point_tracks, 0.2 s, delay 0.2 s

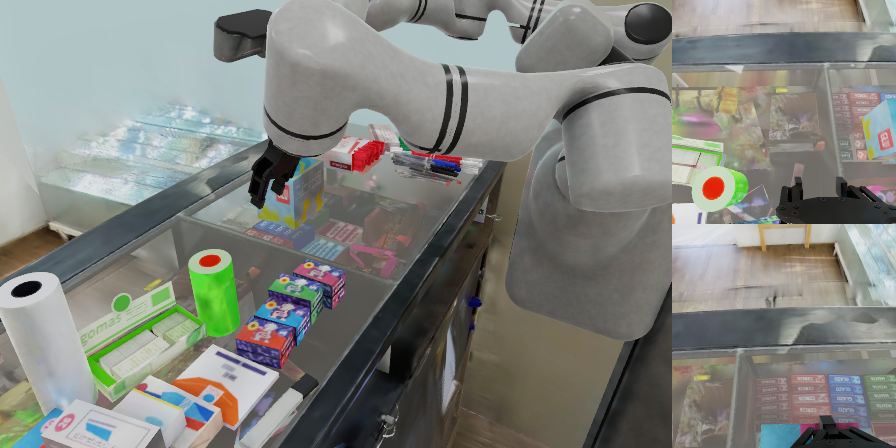R -107 -129 914, -46 59 66, 50 -44 74, 0. L -94 -45 698, -33 69 64, 50 -44 74, 41. Camera 463, 0 -86 -51
0: (304.8, 104.5, 0.834)
1: (274.1, 155.5, 0.906)
2: (280.5, 151.8, 0.921)
10: (292.5, 121.0, 0.622)
11: (281.6, 183.4, 0.721)
12: (255.1, 200.6, 0.676)

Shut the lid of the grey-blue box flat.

0: (306.4, 96.2, 0.826)
1: (275.5, 148.5, 0.898)
2: (282.0, 144.8, 0.913)
10: (292.6, 120.9, 0.622)
11: (281.6, 183.3, 0.721)
12: (255.0, 200.5, 0.676)
